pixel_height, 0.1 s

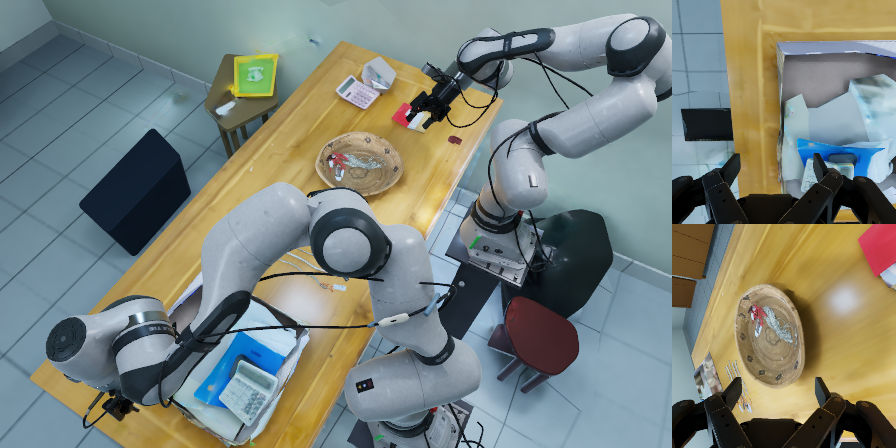R 248 1053 1085, -60 76 -25, 70 65 29, 89. L -418 1022 242, 2 100 2, 51 -3 86, 89. Camera 1229, -1 83 55, 100 1 0

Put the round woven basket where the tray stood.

R416125175501499500501 L151390207500500500500
